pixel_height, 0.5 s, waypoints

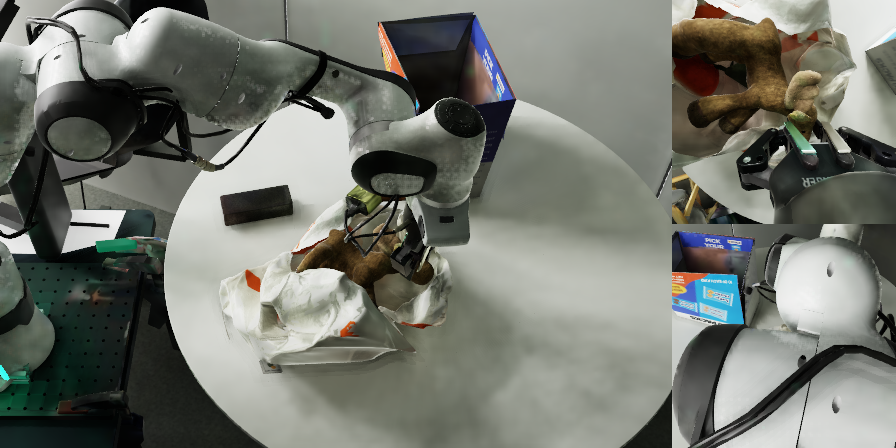R 133 1094 860, -8 99 7, 63 -1 78, 39. Camera 1179, 0 76 65, 100 -1 0

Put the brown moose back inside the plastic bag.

R403268073502496495461
